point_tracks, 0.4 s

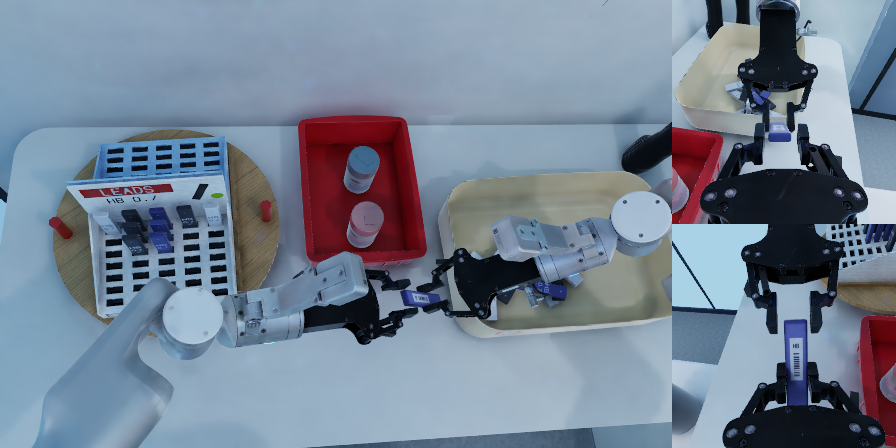R 124 95 729, -89 36 30, -23 -89 38, 19. L 79 92 693, 92 -6 39, 22 90 -38, 29. Camera 868, 10 -35 -93
0: (523.5, 266.1, 0.693)
1: (436.6, 311.8, 0.721)
2: (427.5, 283.0, 0.736)
10: (308.6, 310.7, 0.646)
11: (405.5, 318.5, 0.684)
12: (395.2, 280.7, 0.702)

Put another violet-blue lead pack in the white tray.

0: (523.5, 266.0, 0.693)
1: (435.0, 306.7, 0.724)
2: (429.0, 287.9, 0.734)
10: (309.6, 311.4, 0.649)
11: (403.1, 311.4, 0.693)
12: (397.1, 289.7, 0.703)
